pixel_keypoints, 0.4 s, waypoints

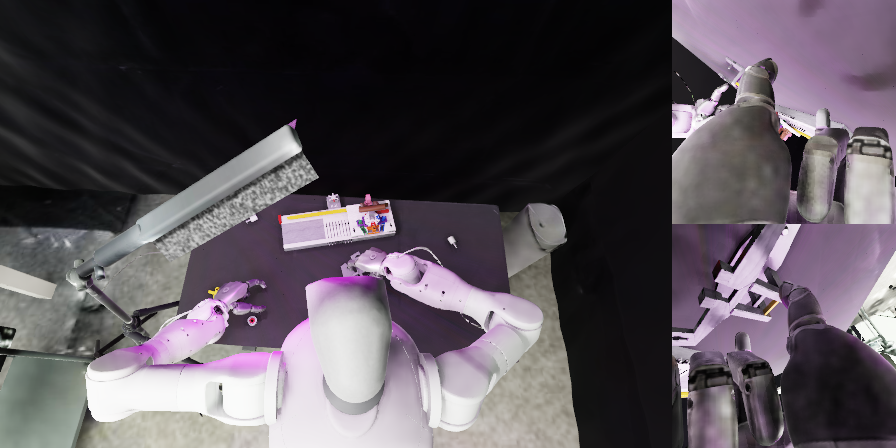R 80 183 1265, -22 50 84, 52 78 -34, 56, tips -51 -63 200, -49 -132 201, -26 -79 97, -5 -80 91, 14 -85 82. L -256 256 1253, 61 34 72, -12 -86 50, 65, tips -50 66 196, -51 144 196, -22 83 95, -3 85 90, 15 90 78. Camera 1301, -1 -40 -91

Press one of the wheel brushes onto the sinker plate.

R533557500516563502530594499t500500500i500500500r500500500 L386630492414616498412658501t500500500i500500500m500500500
